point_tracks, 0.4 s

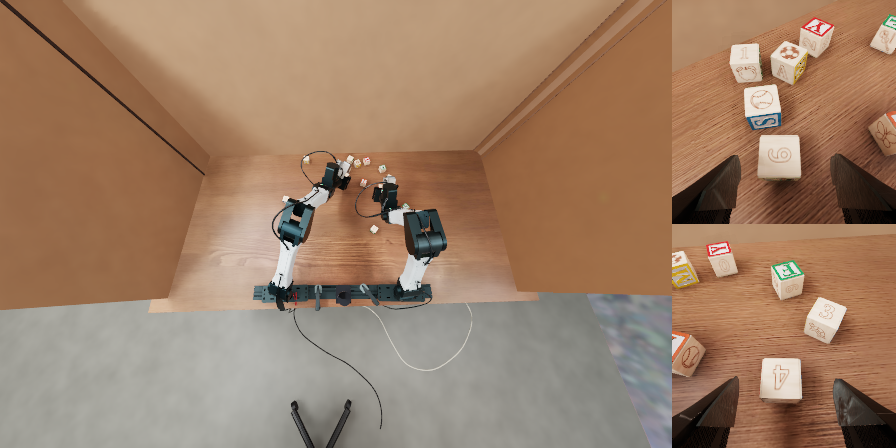R 242 -182 969, 7 -61 79, 100 9 -2, 64. L 46 -254 990, 46 -46 76, 83 53 -19, 60. Camera 906, 1 -32 -95
0: (386.1, 200.4, 0.874)
1: (374.7, 187.9, 0.970)
2: (391.0, 189.3, 0.968)
10: (333.9, 182.4, 0.899)
11: (351.0, 179.4, 0.983)
12: (338.4, 172.1, 0.998)

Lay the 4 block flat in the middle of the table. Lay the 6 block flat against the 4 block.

0: (384.4, 200.6, 0.902)
1: (373.6, 188.2, 0.997)
2: (389.4, 189.6, 0.996)
10: (334.6, 183.3, 0.929)
11: (351.3, 180.6, 1.013)
12: (339.1, 173.4, 1.028)
